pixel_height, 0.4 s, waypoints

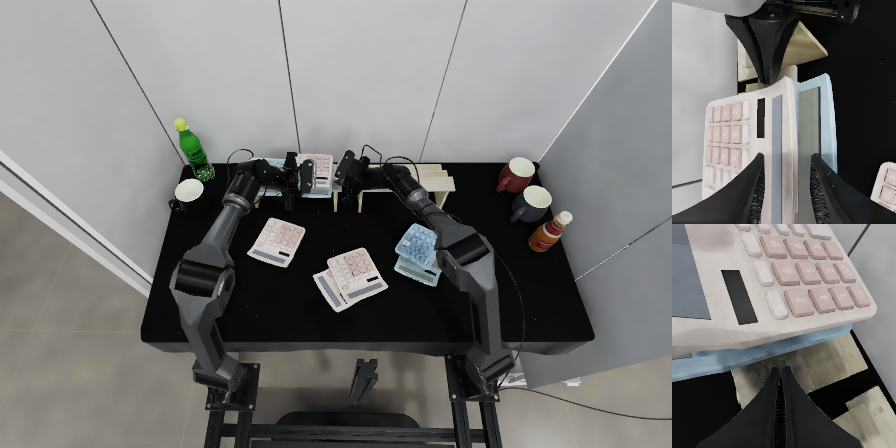R 6 853 634, -61 67 43, 40 -22 89, 0. L -86 800 585, 45 78 44, -6 51 -86, 27. Camera 985, -1 87 50, 100 1 0

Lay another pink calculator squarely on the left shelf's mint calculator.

R341185118497499497500 L299187203502499504500
